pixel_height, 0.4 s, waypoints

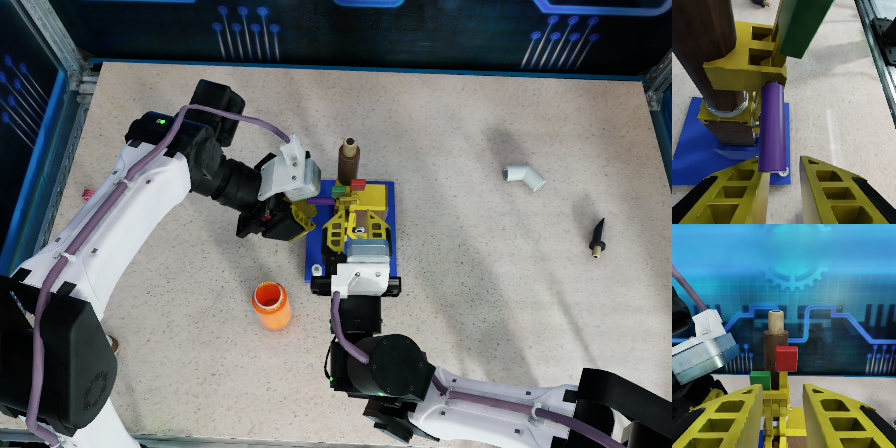R 26 557 267, 0 -16 99, 100 -1 -1, 25. L -36 644 311, 77 62 -10, -2 -13 -99, 17. Camera 826, 1 90 43, 100 -1 0

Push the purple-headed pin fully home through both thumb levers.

R356220269500500500499 L302215182507499498499
